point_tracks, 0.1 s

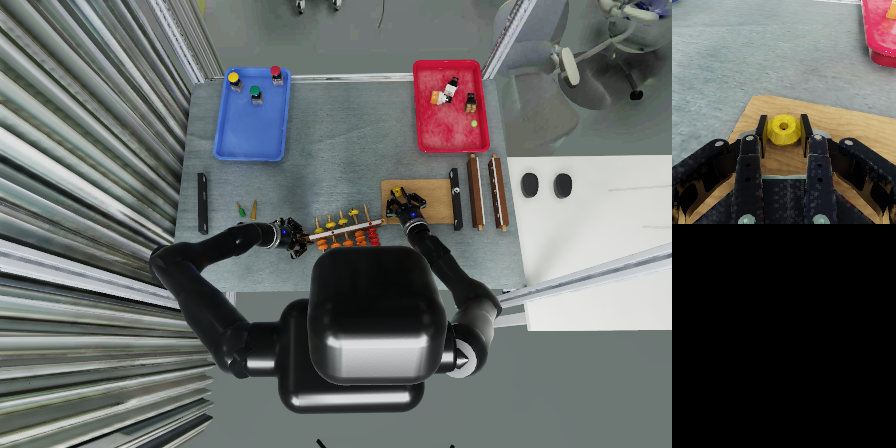R 208 -106 1313, -23 -70 68, 96 -26 6, 33. L -90 52 1275, 61 10 78, -23 -93 30, 21. Camera 1247, -2 -30 -96
0: (410.3, 217.2, 1.232)
1: (390.1, 194.7, 1.312)
2: (405.2, 190.7, 1.315)
10: (282.1, 237.1, 1.181)
11: (307.2, 233.8, 1.281)
12: (309.9, 245.7, 1.269)

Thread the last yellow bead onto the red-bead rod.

0: (410.2, 216.9, 1.230)
1: (394.7, 193.2, 1.311)
2: (400.3, 191.7, 1.312)
10: (282.2, 237.2, 1.181)
11: (308.0, 236.9, 1.277)
12: (309.3, 242.6, 1.272)
